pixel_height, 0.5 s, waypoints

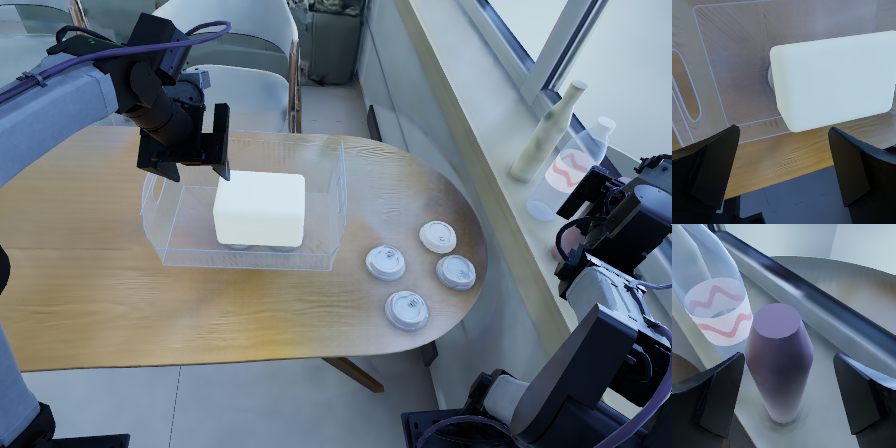R 522 460 465, 59 9 80, 80 0 -59, 86. L -168 494 504, 24 86 45, 97 -23 -9, 87. Camera 679, 9 76 64, 99 -12 0

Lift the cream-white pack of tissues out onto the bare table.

R614202239505498496501 L202173184500500500501
